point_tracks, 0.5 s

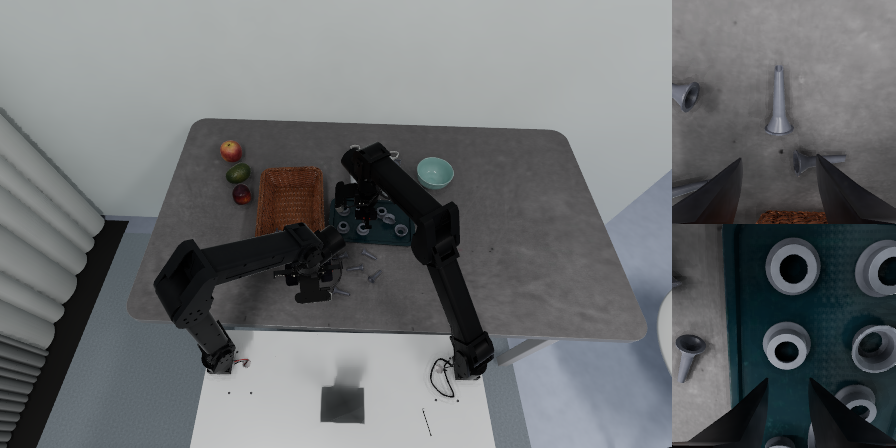R 87 -19 1052, 1 55 84, 4 -84 54, 22. L -71 142 959, -4 39 92, -99 10 -8, 41. Camera 953, 1 -54 -84
0: (368.4, 192.0, 0.952)
1: (365.6, 223.4, 1.041)
2: (365.4, 211.5, 1.064)
10: (307.7, 264.5, 0.848)
11: (297.9, 278.4, 0.956)
12: (320.8, 275.9, 0.961)

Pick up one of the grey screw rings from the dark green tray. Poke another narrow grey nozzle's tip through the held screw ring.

0: (366.7, 202.0, 0.988)
1: (364.0, 235.2, 1.069)
2: (363.8, 216.5, 1.107)
10: (308.7, 269.5, 0.892)
11: (298.8, 282.6, 1.000)
12: (321.1, 280.4, 1.004)
